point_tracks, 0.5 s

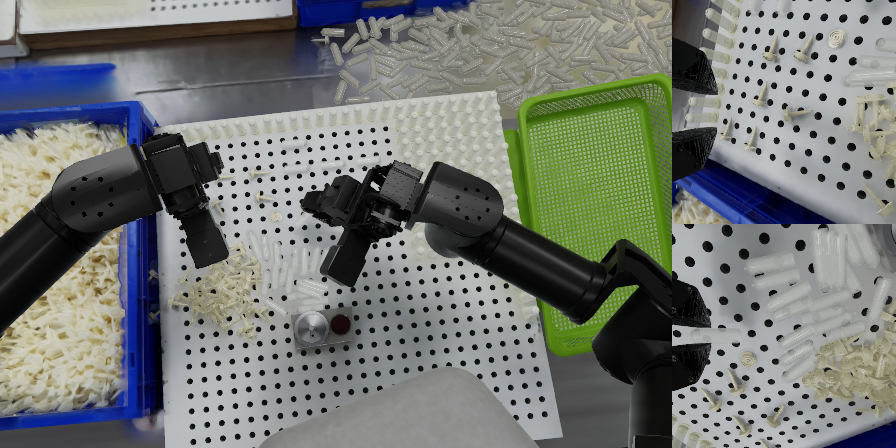R -41 -23 979, -48 5 88, -78 -49 -39, 13. L -225 -90 926, -11 -10 99, -94 34 -7, 29. Camera 998, 0 -22 -97
0: (346.9, 205.5, 0.873)
1: (320.1, 215.7, 0.985)
2: (304.9, 206.1, 0.972)
10: (187.3, 169.6, 0.807)
11: (183.5, 173.9, 0.924)
12: (212.2, 163.9, 0.928)

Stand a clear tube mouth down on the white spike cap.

0: (336.3, 214.4, 0.866)
1: (308.7, 211.7, 0.977)
2: (298.3, 209.9, 0.968)
10: (187.4, 169.7, 0.807)
11: (183.2, 174.0, 0.924)
12: (212.6, 163.8, 0.928)
